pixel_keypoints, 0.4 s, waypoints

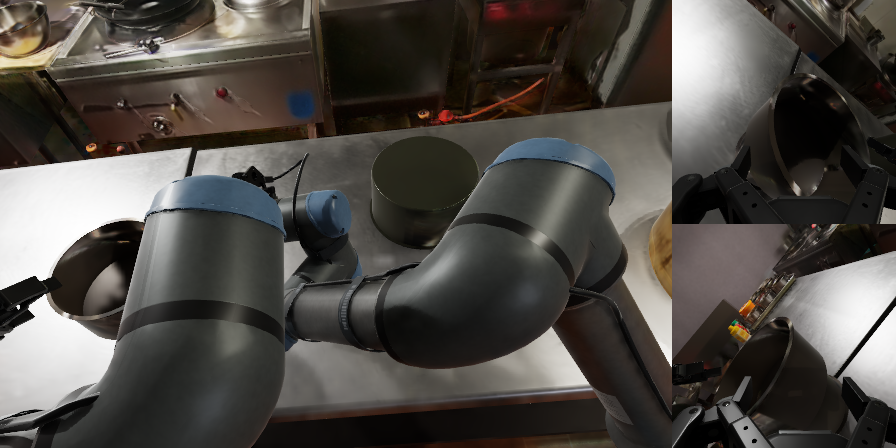R -278 21 804, -90 12 41, 40 -11 91, 88. L -492 124 720, 24 -23 95, 71 -62 -33, 88. Camera 827, -10 -62 -78

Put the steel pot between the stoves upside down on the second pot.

R396511503323528504365515503 L149675525228587510201635520
